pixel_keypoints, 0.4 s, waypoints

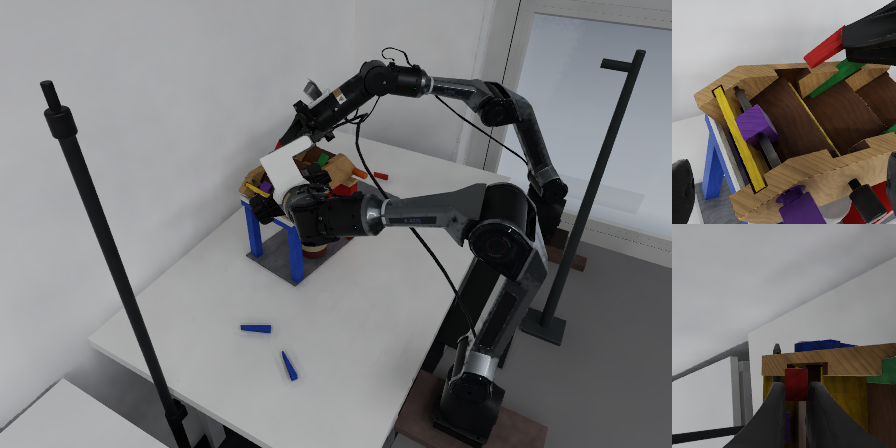R -97 -170 990, -81 54 23, 41 25 88, 9. L -97 -68 884, -30 -27 92, 86 -49 13, 88. Camera 775, 0 -78 -63

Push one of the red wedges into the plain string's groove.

R498331504450380508455385500 L463467500474424500422467499
